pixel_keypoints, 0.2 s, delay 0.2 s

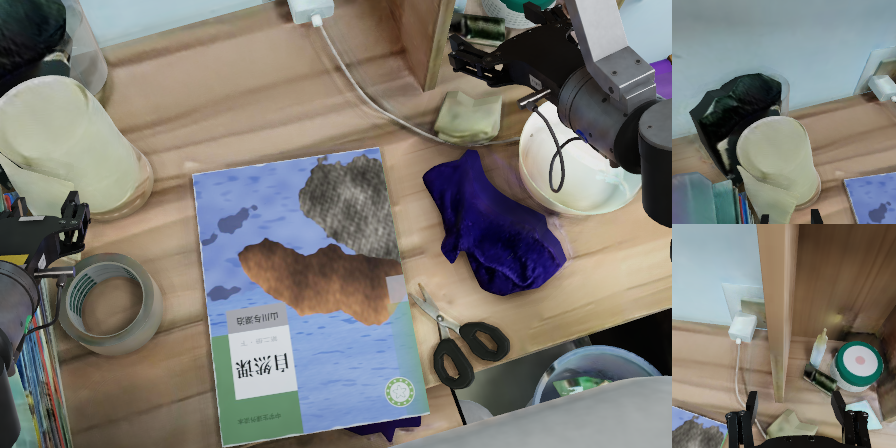R 149 -179 773, -36 -52 78, 90 -41 14, 70. L -260 -14 748, -6 -46 89, 100 -6 4, 40. Camera 865, 0 -33 -94

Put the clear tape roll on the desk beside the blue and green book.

L215642524294590533236577537
